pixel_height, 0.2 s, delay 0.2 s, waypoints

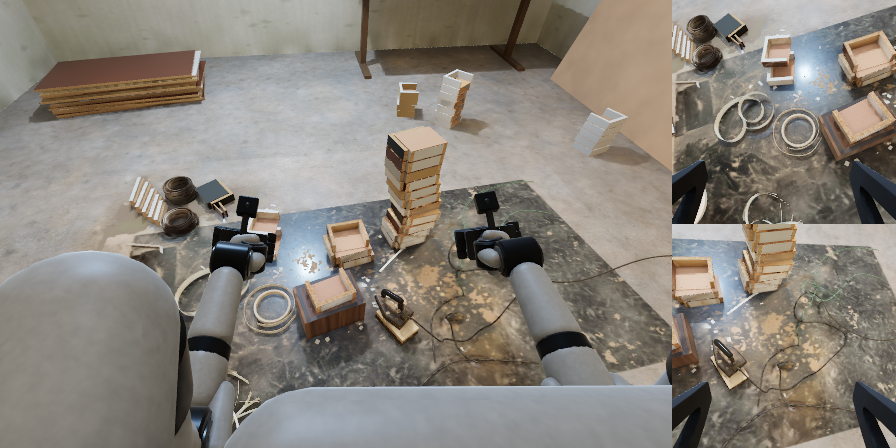R 345 603 533, 15 64 75, 97 -22 0, 90. L -219 610 530, -14 65 75, 98 21 0, 89. Base. Camera 1398, 0 72 69, 100 1 0

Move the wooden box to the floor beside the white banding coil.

R480237795500500500499 B519501497
